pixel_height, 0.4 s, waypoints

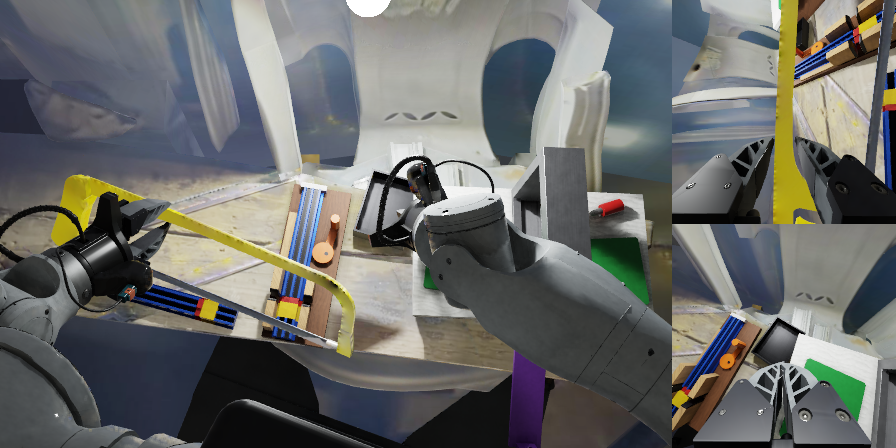R 103 859 267, -12 90 43, 97 0 25, 0. L -229 842 265, 47 62 63, -13 75 -65, 25. Camera 992, 0 96 29, 100 0 0

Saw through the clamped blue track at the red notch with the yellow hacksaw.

R414219132500500499500 L190232169525496494475
